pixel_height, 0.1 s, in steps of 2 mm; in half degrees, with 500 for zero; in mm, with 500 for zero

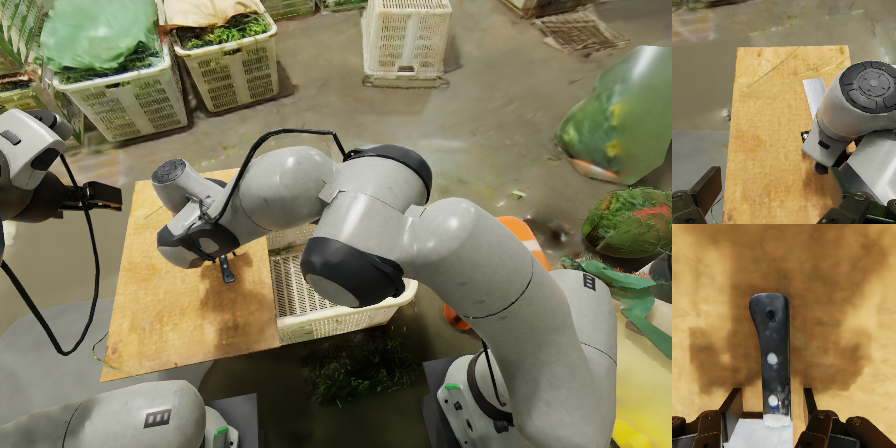R -313 844 443, 1 100 0, -93 1 -37, 53. L -408 463 329, -7 89 44, 98 0 17, 88. Camera 1205, 0 84 54, 100 0 0

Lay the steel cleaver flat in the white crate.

R223255180500500501499
